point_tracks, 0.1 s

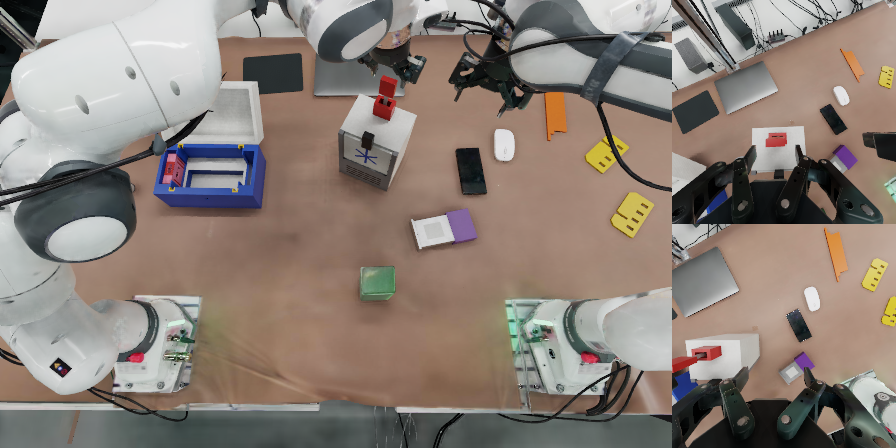R 297 -243 694, 3 32 95, 90 41 -16, 85. L 115 -314 716, 15 5 99, 90 41 -16, 62. Camera 933, -2 -31 -95
0: (504.5, 62.5, 0.580)
1: (454.4, 98.4, 0.702)
2: (503.0, 116.1, 0.686)
10: (389.9, 45.3, 0.598)
11: (407.1, 84.4, 0.710)
12: (372.1, 71.3, 0.723)

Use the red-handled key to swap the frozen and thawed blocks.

0: (504.7, 62.4, 0.580)
1: (454.5, 98.4, 0.702)
2: (503.1, 116.0, 0.686)
10: (388.5, 51.4, 0.618)
11: (405.6, 88.2, 0.730)
12: (371.3, 75.4, 0.743)
